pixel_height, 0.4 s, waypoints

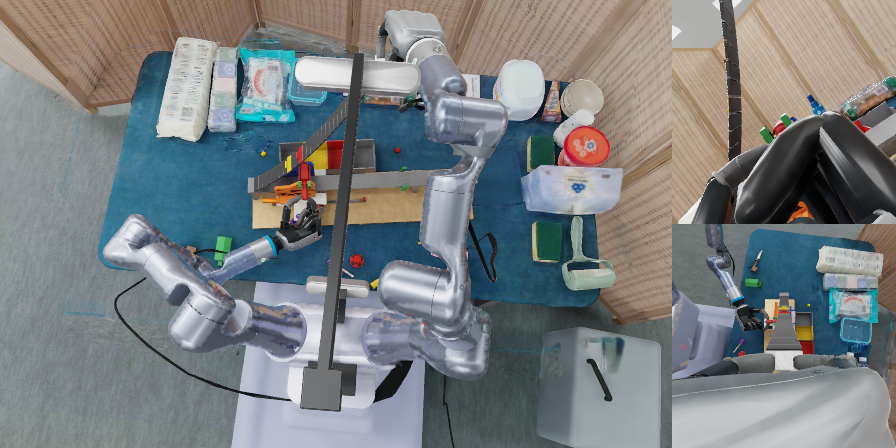R 76 699 492, -50 86 -2, -5 0 100, 16, tips -10 102 113, -23 124 133, -28 81 85, -45 82 78, -63 85 73. L -81 1155 421, 8 -20 98, 82 56 5, 15, tips -6 94 115, 14 114 144, 16 84 79, 34 89 74, 51 87 66. Camera 1304, 0 96 29, 100 0 0

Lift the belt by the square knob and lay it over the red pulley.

R381065605500500500484t500500500i500500500 L299197150500500500485t500500500i500500500m500500500
